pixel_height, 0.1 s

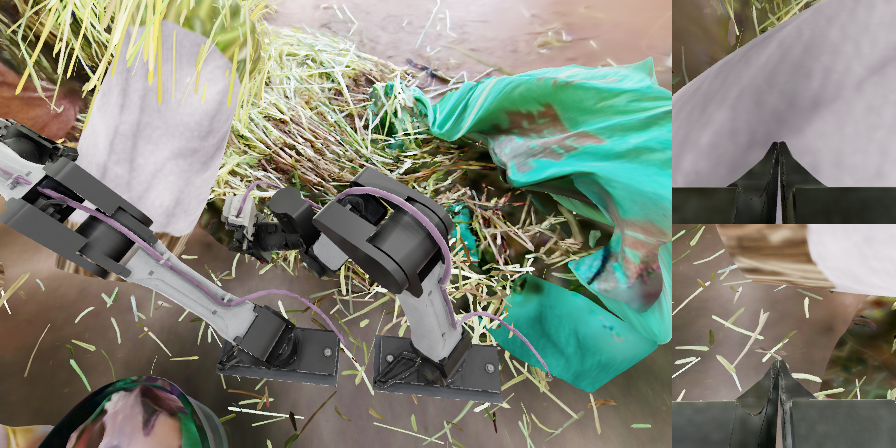R -242 671 293, -97 22 5, 5 1 100, 0. L -553 559 460, -8 59 80, 64 -58 49, 0. Camera 842, -4 89 45, 100 4 0

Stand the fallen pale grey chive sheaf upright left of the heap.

L093157266495503490500
